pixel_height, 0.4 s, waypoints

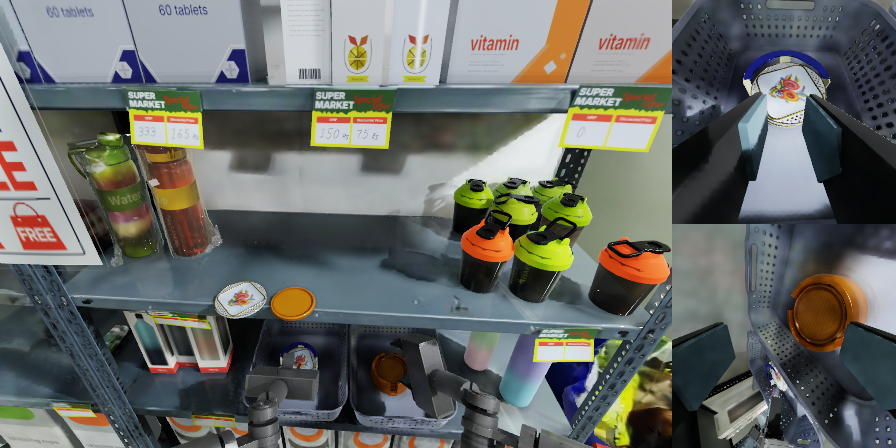R 165 698 520, -29 62 73, 22 78 -58, 82. L -113 746 528, 5 67 75, 100 1 -7, 26. Base. Camera 823, 0 50 87, 100 0 0

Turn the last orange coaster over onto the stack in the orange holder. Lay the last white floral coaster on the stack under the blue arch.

R402361125500500500501 L291374087497499500542 B500500500
